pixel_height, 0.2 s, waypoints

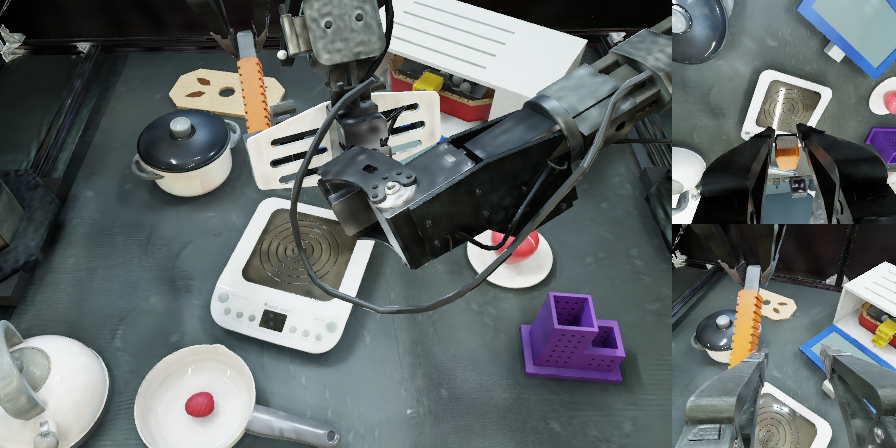R -27 325 407, -29 29 91, 95 -1 31, 40. L -97 320 496, 11 99 -6, 99 -10 10, 15. Camera 559, -2 77 63, 100 2 0

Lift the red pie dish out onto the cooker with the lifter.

R296109226510503505501 L251047227495492505485
